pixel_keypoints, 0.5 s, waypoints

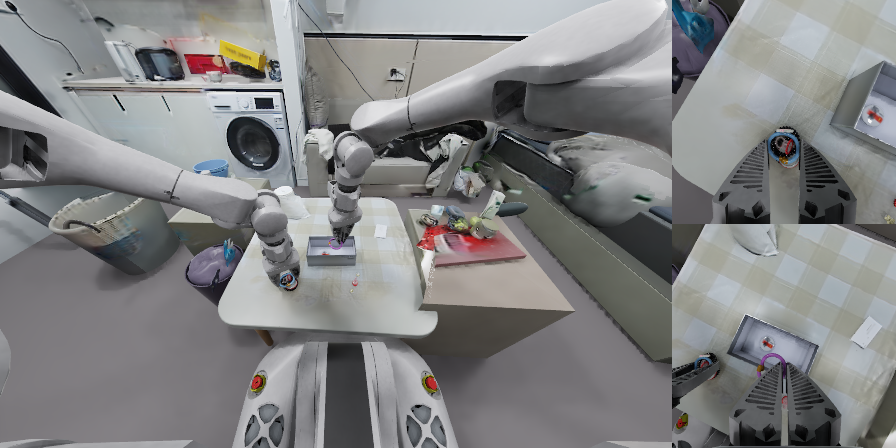R 17 58 679, -6 66 75, 92 -26 30, 6. L -172 195 660, -6 67 74, 90 -29 33, 57. Base. Camera 603, 0 -75 -66

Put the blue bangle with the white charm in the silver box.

R499490575494522567498520563 L446556500461577498442588503 B500500500
